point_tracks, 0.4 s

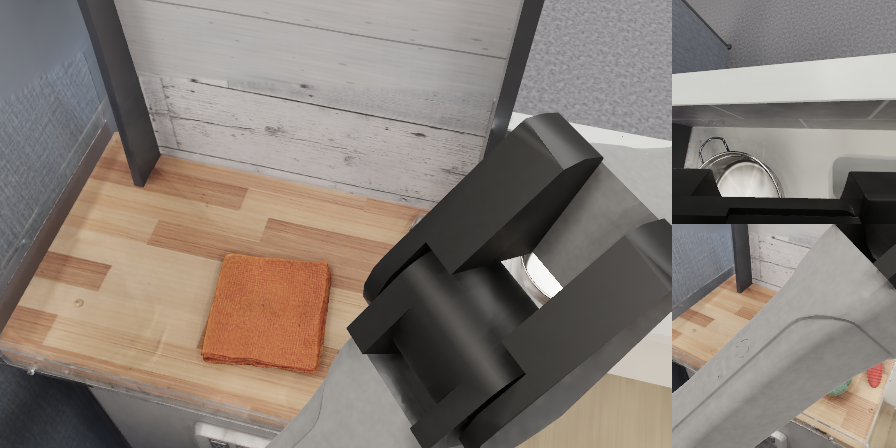R 266 41 668, -9 -4 100, 94 31 10, 34. Camera 603, 0 -57 -82
0: (710.2, 285.4, 0.549)
1: (604.1, 260.5, 0.665)
2: (657.8, 278.8, 0.671)

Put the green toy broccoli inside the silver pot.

0: (729.4, 267.0, 0.519)
1: (615.0, 244.8, 0.636)
2: (671.5, 264.0, 0.641)
